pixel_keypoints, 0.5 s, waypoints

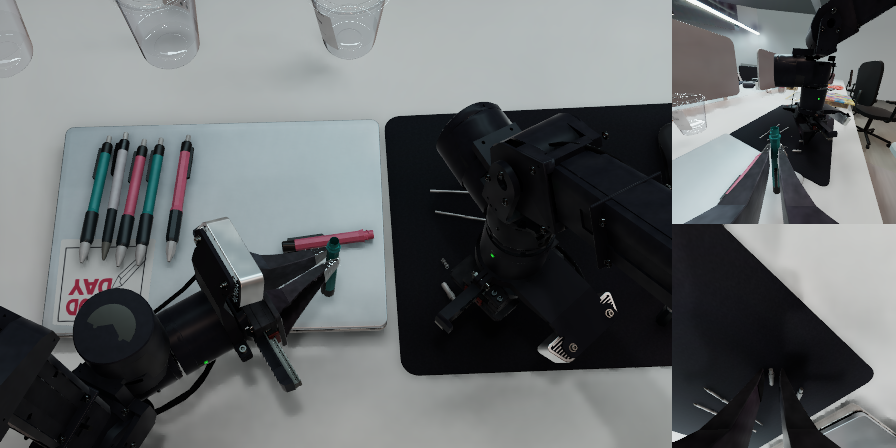R 153 65 893, 3 45 89, -75 60 -28, 17. L -12 33 810, 86 -47 18, 50 74 -45, 9. Camera 849, -2 -44 -90

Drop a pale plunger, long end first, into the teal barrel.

R679510488669583487654603492 L362661500490571502480544497
